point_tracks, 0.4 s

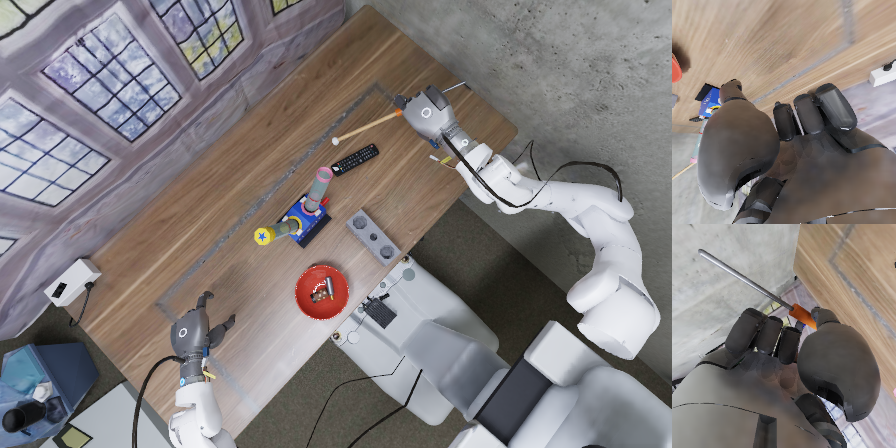R 178 -285 849, 1 -51 86, 50 75 44, 15, tips -44 -149 233, -42 -173 233, -17 -140 135, 2 -140 134, 18 -144 125. L -308 229 918, 12 -2 99, -75 -66 8, 67, tips -69 126 230, -68 206 229, -28 144 137, -6 147 132, 11 152 128. Camera 1123, 0 -17 -98
0: (418.1, 119.8, 0.746)
1: (405.8, 101.1, 0.842)
2: (411.6, 113.9, 0.857)
3: (-0.044, -0.149, 0.233)
4: (-0.042, -0.173, 0.233)
5: (-0.017, -0.140, 0.135)
6: (0.002, -0.140, 0.134)
7: (0.018, -0.144, 0.125)
10: (196.2, 324.2, 0.799)
11: (207.8, 299.3, 0.922)
12: (231.6, 321.6, 0.915)
13: (-0.069, 0.126, 0.230)
14: (-0.068, 0.206, 0.229)
15: (-0.028, 0.144, 0.137)
16: (-0.006, 0.147, 0.132)
17: (0.011, 0.152, 0.128)

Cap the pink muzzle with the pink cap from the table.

0: (428.3, 116.3, 0.783)
1: (417.4, 105.5, 0.887)
2: (419.3, 113.1, 0.895)
3: (-0.044, -0.148, 0.233)
10: (190.0, 338.9, 0.820)
11: (199.5, 315.2, 0.943)
12: (225.0, 335.6, 0.936)
14: (-0.068, 0.205, 0.229)
